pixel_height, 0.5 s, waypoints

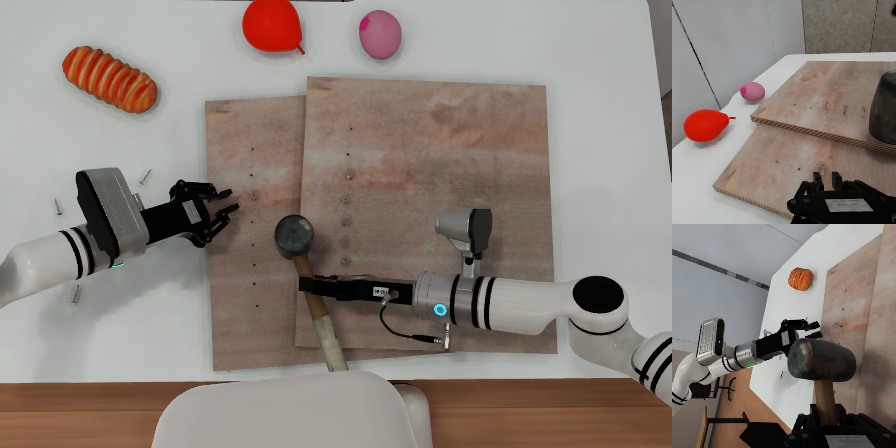R -3 777 99, -89 44 14, 46 87 20, 24. L -122 828 216, 72 55 43, 44 12 -89, 17. Camera 881, 3 98 22, 100 -3 0

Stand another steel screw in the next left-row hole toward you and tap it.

R305274103500500500476 L180181074566567575499
